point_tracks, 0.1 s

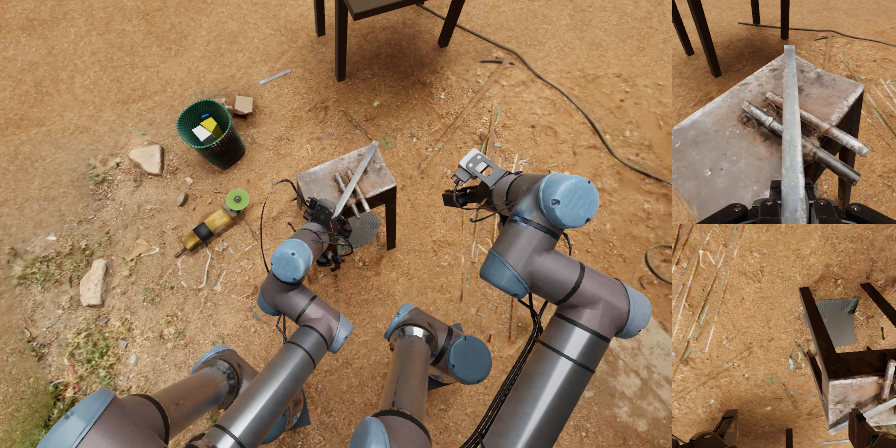R 294 -80 787, -11 -16 98, -96 27 -6, 88. L 1 -27 956, 30 -34 89, 90 42 -14, 20. Camera 930, 0 -32 -95
0: (495.4, 192.8, 0.669)
1: (487.8, 182.6, 0.791)
2: (443.3, 195.1, 0.784)
10: (321.6, 229.4, 0.849)
11: (342.8, 217.0, 0.953)
12: (329.9, 211.0, 0.959)

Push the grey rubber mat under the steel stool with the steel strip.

10: (321.5, 229.6, 0.854)
11: (339.7, 216.5, 0.960)
12: (332.1, 212.9, 0.963)
